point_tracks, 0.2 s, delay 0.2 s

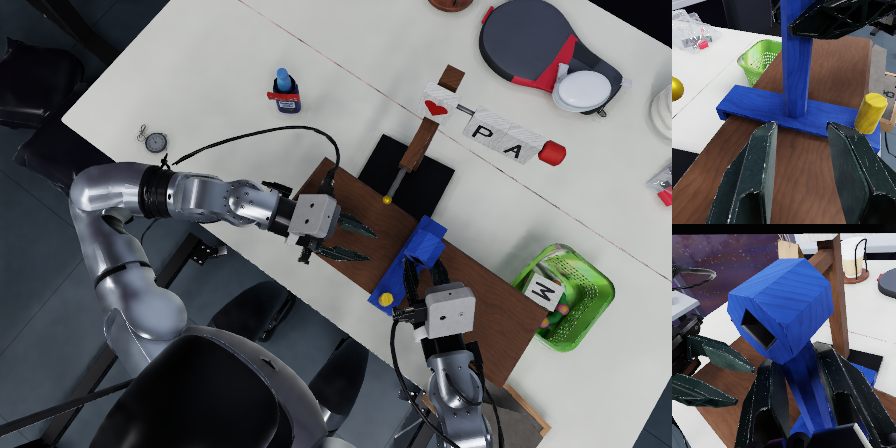R 105 39 596, -18 -91 38, 98 -18 5, 20. L 40 29 634, 92 33 19, -29 93 -21, 28. Camera 833, 0 -22 -98
0: (444.5, 350.0, 0.550)
1: (403.6, 257.3, 0.595)
2: (434.4, 251.6, 0.597)
10: (281.1, 215.9, 0.611)
11: (360.4, 262.4, 0.629)
12: (370.2, 229.0, 0.639)

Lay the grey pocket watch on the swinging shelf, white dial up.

0: (408.7, 339.2, 0.581)
1: (374.7, 252.1, 0.626)
2: (389.2, 248.5, 0.627)
10: (245.3, 206.1, 0.629)
11: (337.2, 204.5, 0.644)
12: (324.0, 166.7, 0.664)
